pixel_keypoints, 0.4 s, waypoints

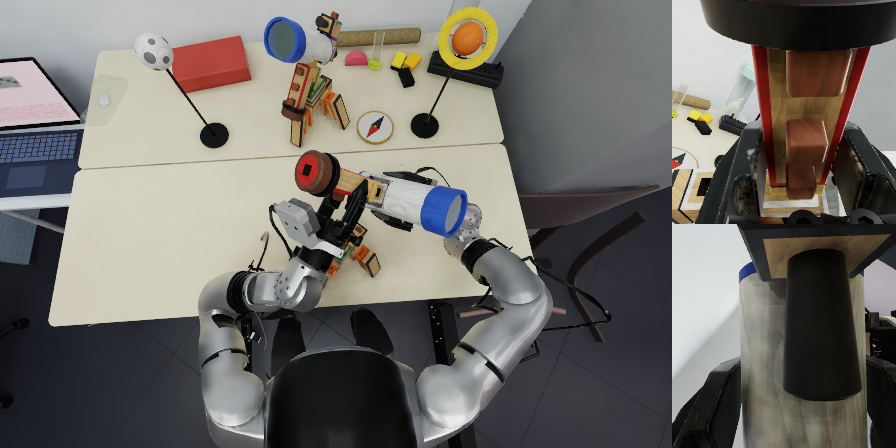R 77 -48 474, -91 -25 -32, -30 95 11, 60. L 26 -58 423, 46 -89 7, 69 31 -66, 31. Camera 703, 0 -27 -96

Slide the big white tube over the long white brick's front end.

R604482495553424494540483492 L479551500528445509508436490
